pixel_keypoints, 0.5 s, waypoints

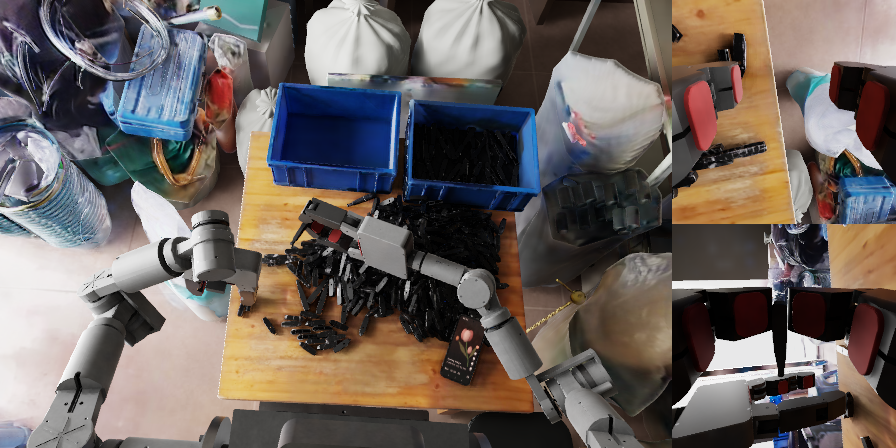R -85 -18 1263, -88 -33 34, 15 48 86, 2. L -282 172 1296, -15 39 91, -97 -25 -5, 106. Camera 1291, 0 -41 -91

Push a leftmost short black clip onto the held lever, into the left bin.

R508515500465488502466492497 L387571505364583505416602505
